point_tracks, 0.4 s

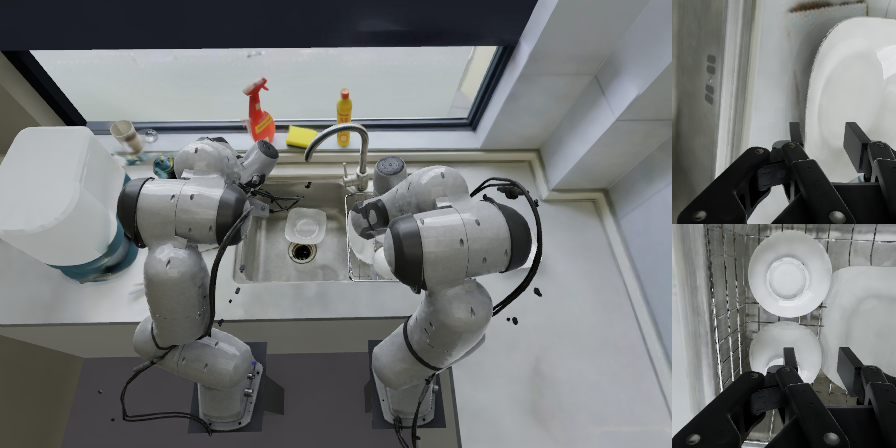R 167 6 1267, 9 44 89, -99 9 6, 40. L -372 -43 1305, -55 48 69, -82 -13 -56, 40. Camera 1421, 1 -46 -89
0: (388.3, 208.4, 1.160)
1: (396.6, 225.2, 1.265)
2: (378.1, 226.8, 1.269)
10: (238.2, 192.1, 1.222)
11: (215.8, 209.9, 1.288)
12: (233.3, 212.5, 1.322)

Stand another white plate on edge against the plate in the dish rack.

0: (406.5, 212.3, 1.148)
1: (417.4, 227.7, 1.249)
2: (398.5, 230.2, 1.259)
10: (234.9, 196.1, 1.242)
11: (212.8, 213.3, 1.307)
12: (230.1, 215.9, 1.341)
